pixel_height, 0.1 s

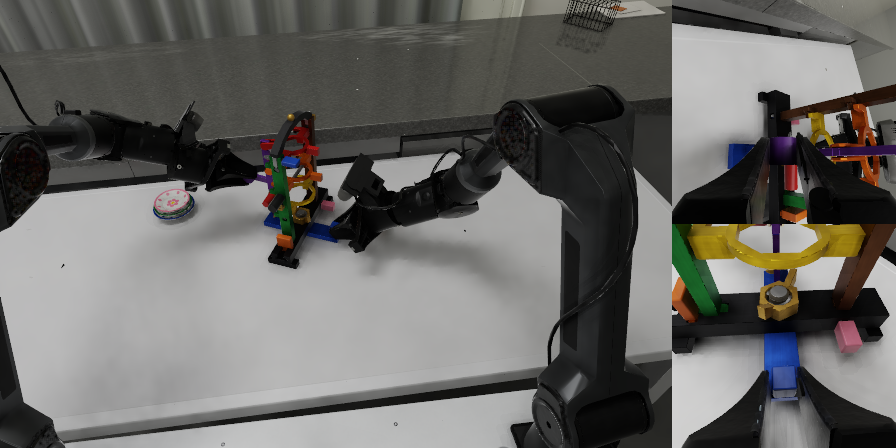R -16 557 564, -74 62 27, 34 0 94, 16. L -173 475 618, 77 53 35, 62 -74 -25, 20. Camera 582, -3 70 72, 100 4 0

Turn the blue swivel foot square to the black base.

R341227026499497500484 L247176106500500500480
